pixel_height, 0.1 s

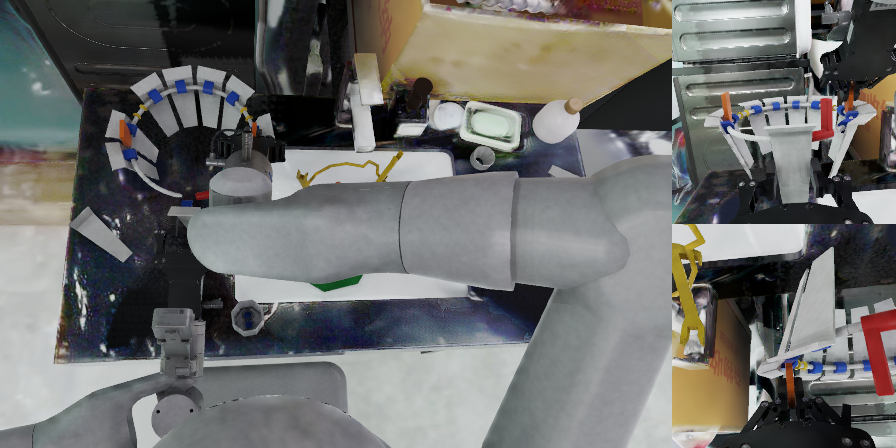R -21 652 336, 1 71 70, -100 1 1, 6. L -107 709 221, -2 -17 99, 100 1 2, 32. Camera 881, 14 94 31, 99 -15 0

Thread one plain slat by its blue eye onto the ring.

R253135232501500501494 L189225172500500500468
